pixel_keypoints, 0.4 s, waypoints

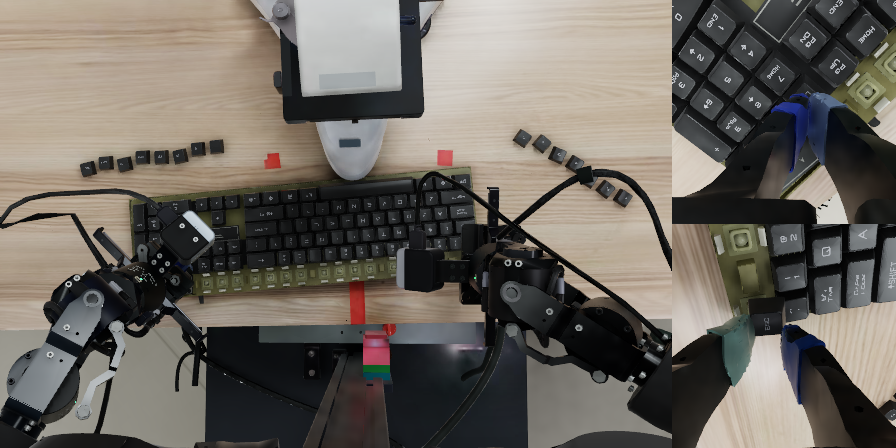R 162 38 792, -1 -9 100, 1 -100 -9, 15. L -185 53 820, 23 -14 96, 70 71 -6, 0. Camera 853, -4 -7 -100

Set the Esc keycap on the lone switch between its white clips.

R665565507642572505641534509 L298599500354574500343557500
